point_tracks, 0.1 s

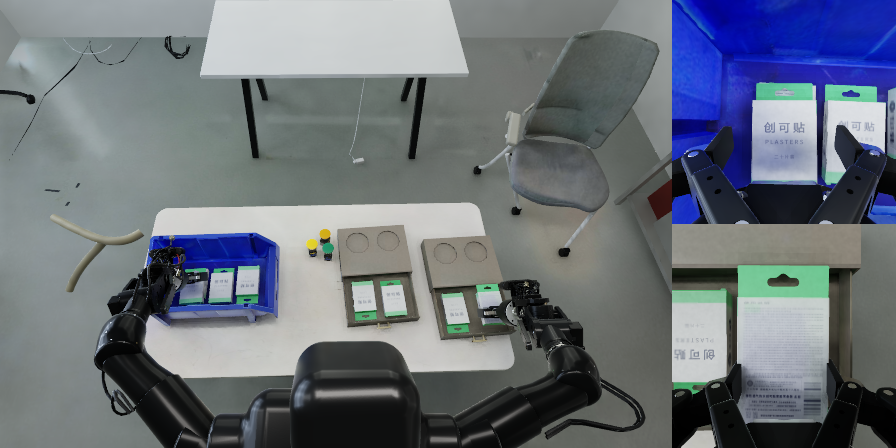R 494 273 1232, -4 18 98, 100 -5 5, 69. L -469 171 1238, -5 11 99, 100 -8 6, 87. Camera 1275, 1 -49 -87
0: (511.1, 312.2, 1.114)
1: (478.9, 311.7, 1.230)
2: (506.4, 309.8, 1.235)
10: (174.2, 279.4, 1.119)
11: (205.0, 276.7, 1.241)
12: (170.5, 279.6, 1.235)

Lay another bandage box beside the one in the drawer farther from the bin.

0: (510.8, 313.3, 1.120)
1: (479.3, 312.6, 1.236)
2: (505.8, 310.8, 1.240)
10: (175.1, 280.1, 1.126)
11: (205.6, 277.5, 1.248)
12: (171.1, 280.3, 1.242)
